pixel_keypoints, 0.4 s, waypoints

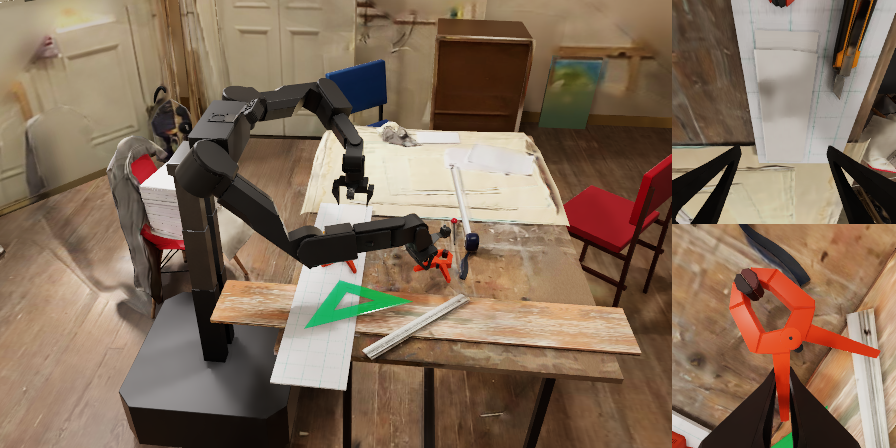R 280 129 1847, 28 72 64, 40 52 -75, 13. L 60 -75 2094, 0 82 57, -99 -7 10, 97. Camera 1223, 0 -83 -56

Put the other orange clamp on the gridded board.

R541550458549588455552594460 L517424500500467500534470500
